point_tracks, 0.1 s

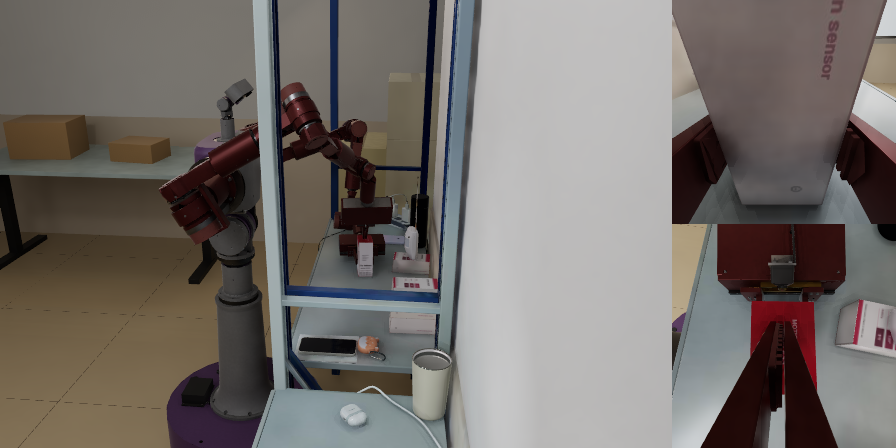R 96 34 1982, -1 64 77, 100 -3 3, 0. L 97 123 2025, 4 42 -91, -100 1 -4, 47. Camera 854, 0 -94 -34
0: (366.4, 210.6, 1.889)
1: (361.7, 234.2, 1.981)
2: (367.7, 234.1, 1.982)
10: (361.6, 244.2, 2.134)
11: (354.7, 260.2, 2.024)
12: (374.3, 259.9, 2.027)

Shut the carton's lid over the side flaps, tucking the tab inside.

0: (366.1, 201.7, 1.877)
1: (361.4, 225.1, 1.971)
2: (367.4, 224.9, 1.972)
10: (361.6, 244.2, 2.134)
11: (355.1, 260.2, 2.024)
12: (373.9, 259.9, 2.026)
